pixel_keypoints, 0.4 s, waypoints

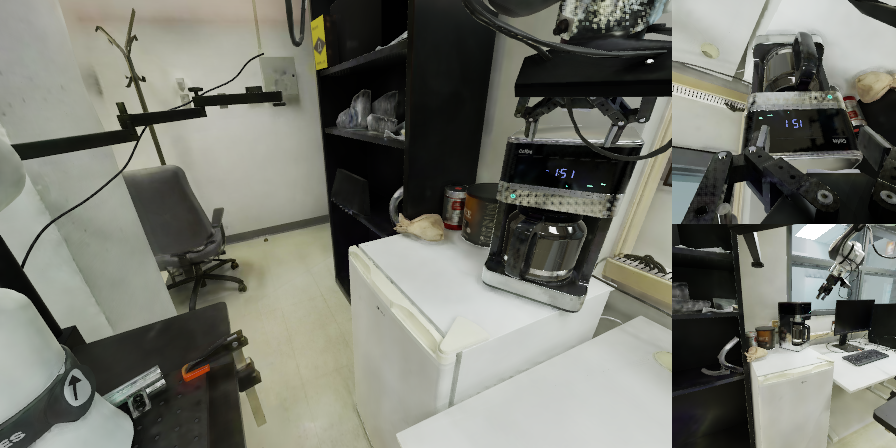R 358 -130 431, 37 56 74, -76 -27 58, 87. Camera 468, -7 -91 -42

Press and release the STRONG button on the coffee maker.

R797284460823398455721391472
